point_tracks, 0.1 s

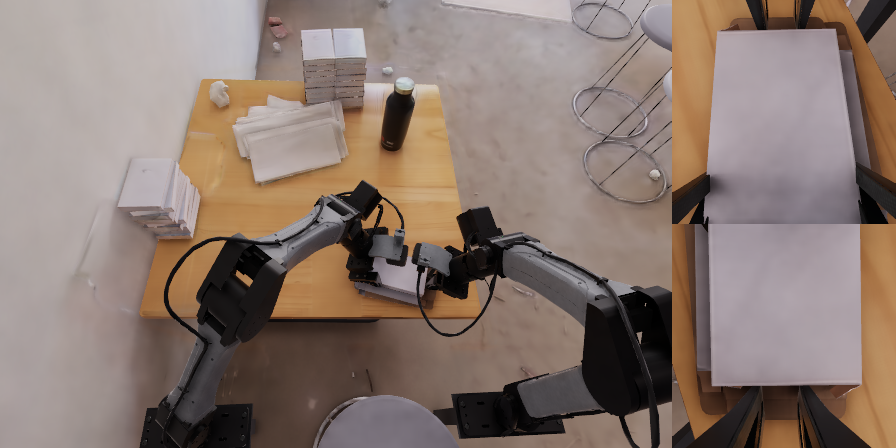R 220 132 834, -42 36 83, 27 -83 50, 25. L 107 100 850, 55 55 63, -27 83 -49, 85. Camera 818, 1 -49 -87
0: (468.7, 267.3, 0.734)
1: (429.8, 290.0, 0.823)
2: (432.4, 272.2, 0.845)
10: (355.4, 239.9, 0.774)
11: (376.7, 287.0, 0.824)
12: (385.9, 247.3, 0.876)

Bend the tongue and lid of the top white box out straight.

0: (469.5, 266.2, 0.732)
1: (430.4, 288.2, 0.822)
2: (433.2, 270.6, 0.844)
10: (355.4, 240.0, 0.774)
11: (376.9, 286.7, 0.824)
12: (385.9, 247.7, 0.875)
